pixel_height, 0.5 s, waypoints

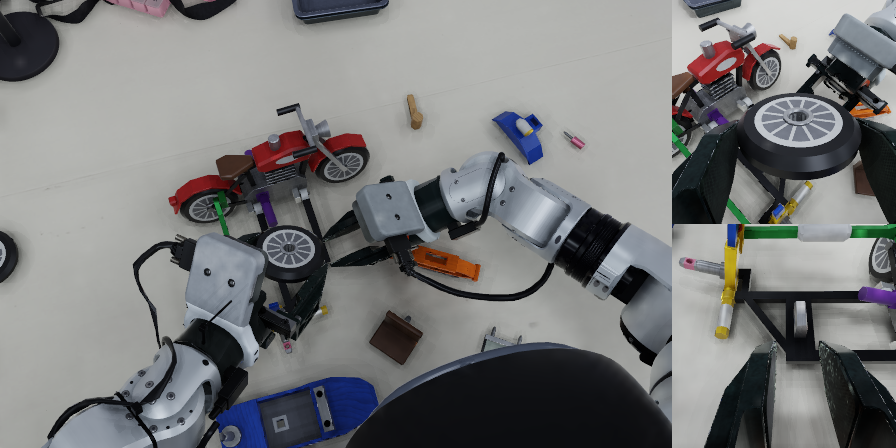R 1 644 208, -83 50 -23, -33 -12 94, 24. L -43 546 168, 46 43 78, 88 -12 -46, 64. Camera 684, 0 94 34, 100 0 0

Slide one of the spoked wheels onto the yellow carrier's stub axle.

R335244044500500501499 L280261123498499514488
